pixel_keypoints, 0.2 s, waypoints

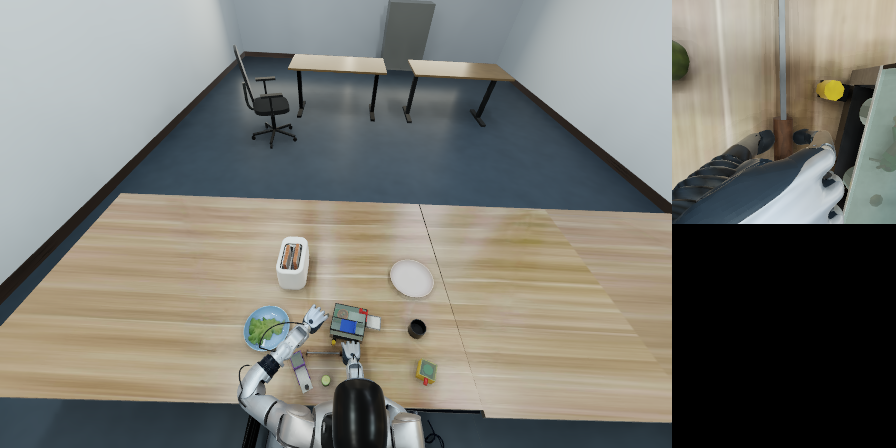R 32 536 1048, -25 59 77, 3 -79 61, 16, tips 5 82 132, 6 112 133, -5 80 89, -20 82 88, -33 86 82. L -58 385 998, 13 51 85, 59 -73 35, 29, tips -4 78 132, -6 122 132, 7 81 87, 20 83 85, 34 87 79. Camera 1147, 3 -68 -74

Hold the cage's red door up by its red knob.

R517683483509697488509689479i500500500r500500500 L479636500490635502480655498t500500500i500500500
